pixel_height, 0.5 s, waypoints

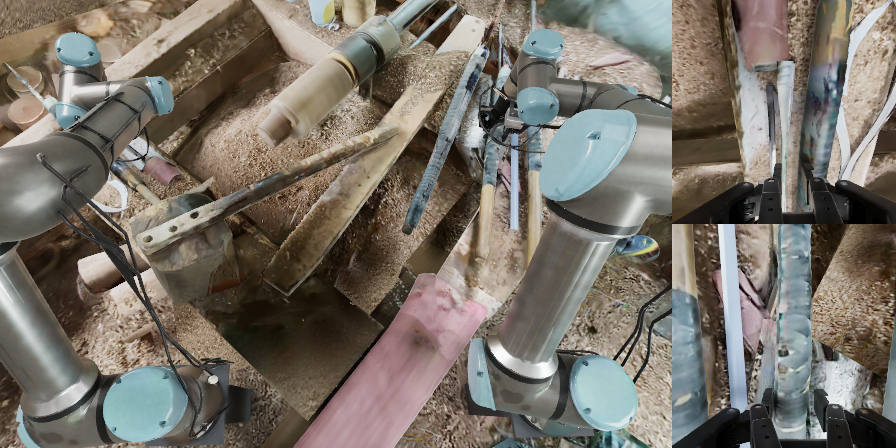R 425 924 692, 0 100 0, -97 0 25, 46. L -639 874 690, -34 94 9, -61 -15 -78, 23. Camera 968, -2 91 42, 100 2 0

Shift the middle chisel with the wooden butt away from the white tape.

R496135041500500500460 L106129093500500500499
